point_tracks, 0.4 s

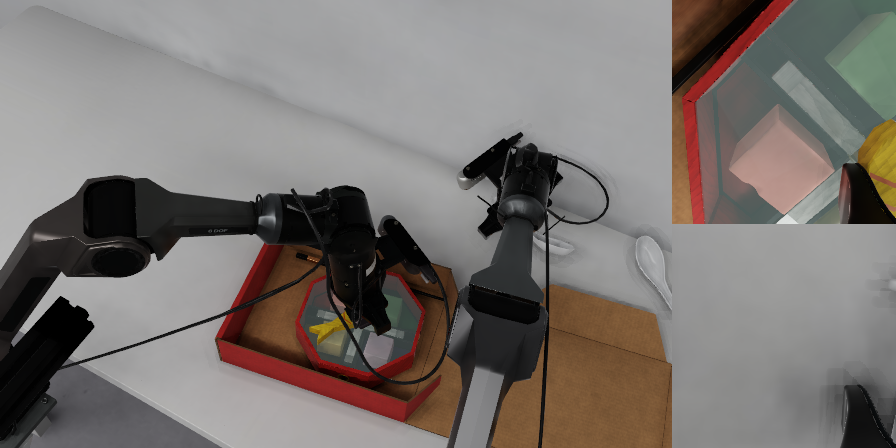R 283 -12 1223, 15 26 95, 79 -61 4, 32. L 34 120 1068, 9 56 82, 46 71 -54, 24. Camera 984, 0 -61 -79
0: (522.3, 193.7, 1.109)
1: (503.3, 226.6, 1.222)
2: (529.1, 206.7, 1.224)
10: (354.0, 266.1, 0.969)
11: (368.4, 323.9, 1.056)
12: (353.0, 299.4, 1.080)

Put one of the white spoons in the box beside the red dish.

0: (522.7, 193.5, 1.110)
1: (504.0, 225.6, 1.224)
2: (530.3, 205.5, 1.226)
10: (346.9, 254.7, 0.954)
11: (360.9, 309.9, 1.044)
12: (350.6, 293.3, 1.060)
